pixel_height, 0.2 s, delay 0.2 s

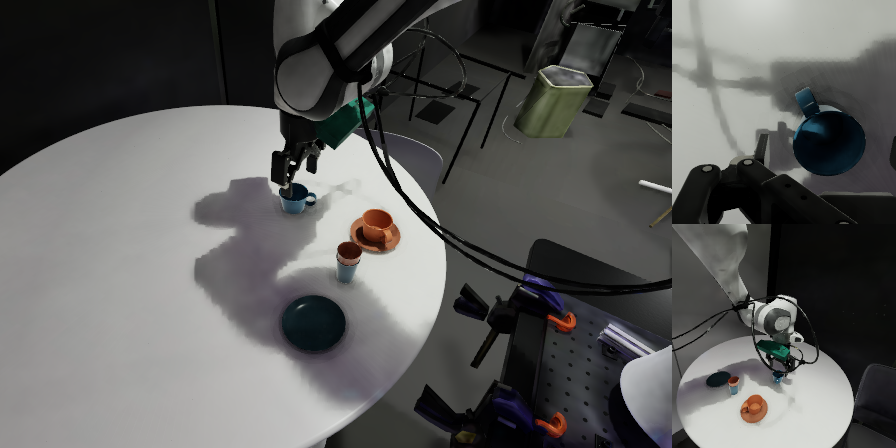R -29 474 606, 0 100 1, -48 1 -88, 88. Camera 537, 6 69 72, 100 -9 0

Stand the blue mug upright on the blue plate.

R294187053498496500501
